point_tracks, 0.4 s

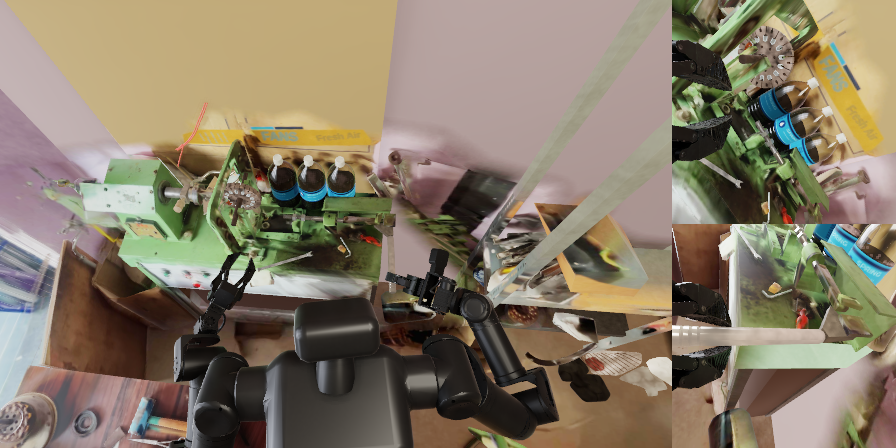R 183 174 1333, -46 -10 88, 84 29 47, 24. L -277 102 1226, 25 -68 69, 85 50 17, 32. Camera 1449, -2 -48 -87
0: (414.3, 285.4, 1.227)
1: (386.3, 275.2, 1.323)
2: (396.5, 278.2, 1.344)
10: (227.5, 288.8, 1.143)
11: (252.4, 261.8, 1.231)
12: (237.3, 253.6, 1.222)

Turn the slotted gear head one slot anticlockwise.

0: (391.2, 287.6, 1.228)
1: (370.7, 272.6, 1.332)
2: (379.6, 277.6, 1.347)
10: (221.0, 295.0, 1.138)
11: (254.7, 269.6, 1.203)
12: (240.9, 262.2, 1.219)
